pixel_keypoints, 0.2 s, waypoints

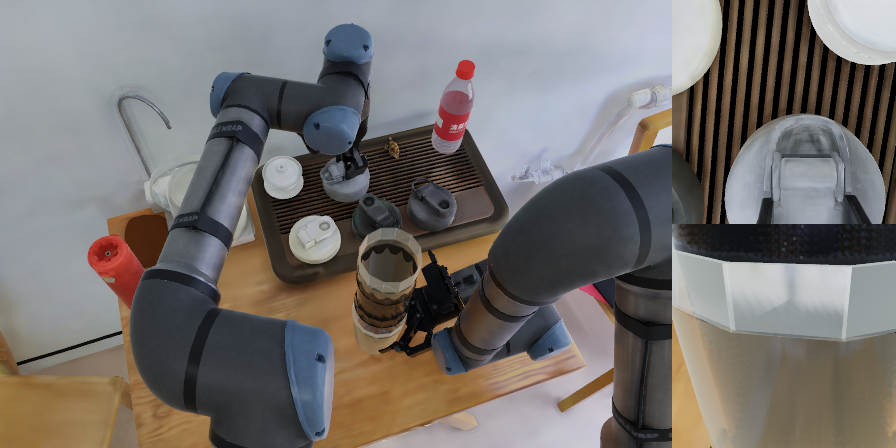R 68 196 1017, -89 42 15, -31 -83 47, 78. L 19 -113 1094, 0 50 86, -39 -79 46, 40. Camera 1007, 0 -50 -87

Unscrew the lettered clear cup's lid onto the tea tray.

R597620500542679509532637491 L511348486503387491518431483
